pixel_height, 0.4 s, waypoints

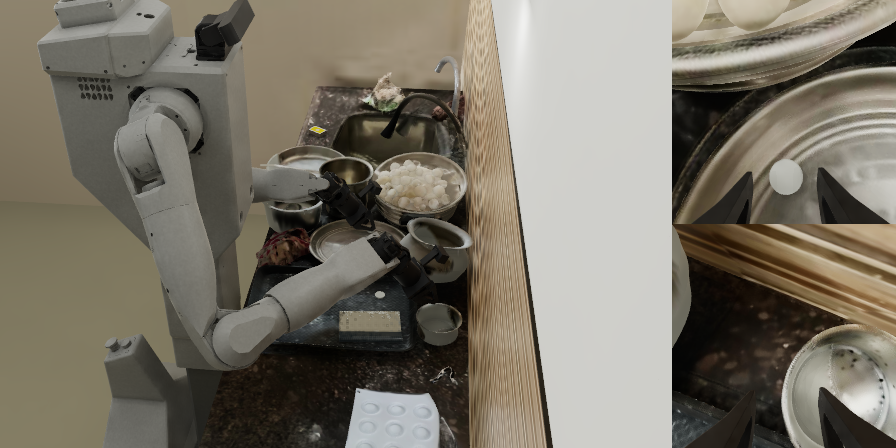R 234 1219 1469, 59 79 18, 28 0 -96, 39. L 96 1269 1855, 58 78 24, 38 0 -93, 39. Camera 1299, 0 56 83, 100 0 0

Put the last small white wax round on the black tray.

R430295080500500500501 L370229012501500499499
